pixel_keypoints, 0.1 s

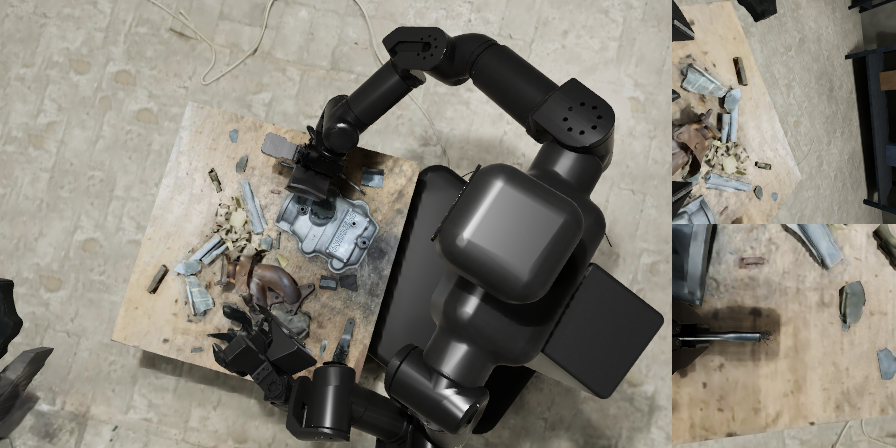R -82 -137 1468, -24 1 97, 32 -94 9, 6. L -209 200 1184, -57 -51 64, 72 -69 9, 105. Camera 1472, 0 -10 -100

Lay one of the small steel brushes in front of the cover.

R476406475465420477468410477
